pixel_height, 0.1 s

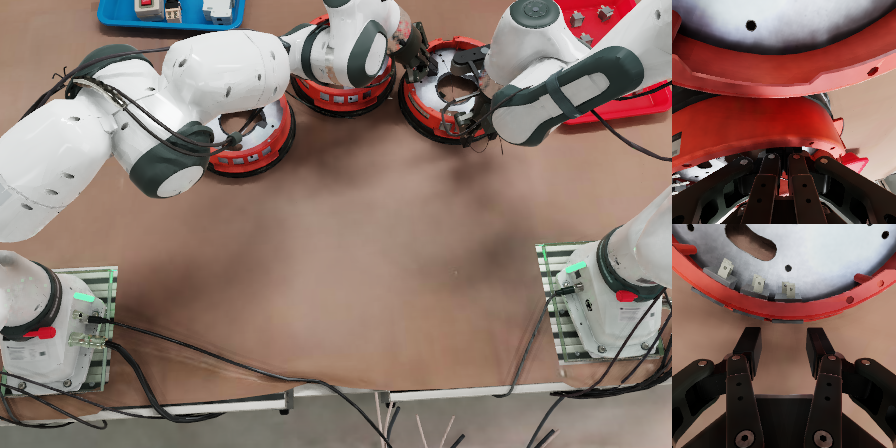R 287 1030 563, 0 100 -1, 95 0 30, 42. L 200 1035 733, 54 83 16, 7 -24 97, 0. Camera 1085, 0 94 34, 100 0 0

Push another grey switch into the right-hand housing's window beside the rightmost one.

R482137063501503500460 L423078026497501505499
